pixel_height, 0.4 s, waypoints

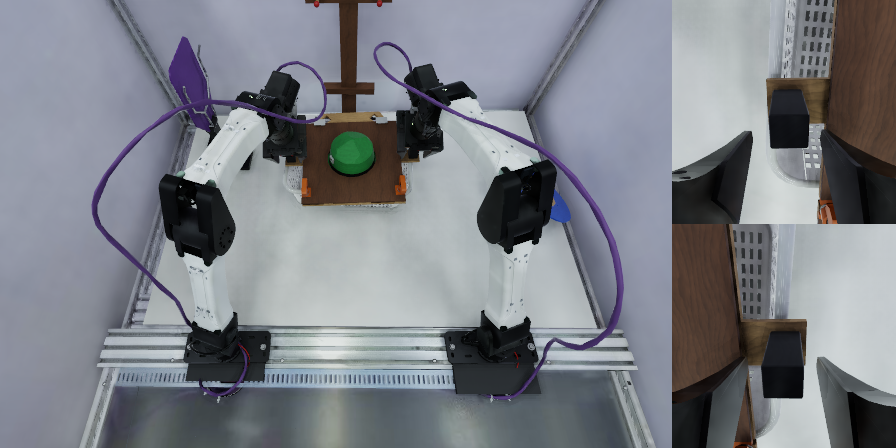R 178 700 583, -1 89 46, 100 1 1, 56. L -150 691 570, -1 88 47, 100 0 1, 55. Camera 842, -3 88 47, 100 4 0

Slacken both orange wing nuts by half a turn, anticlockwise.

R406164204501501500501 L299165208500502497501
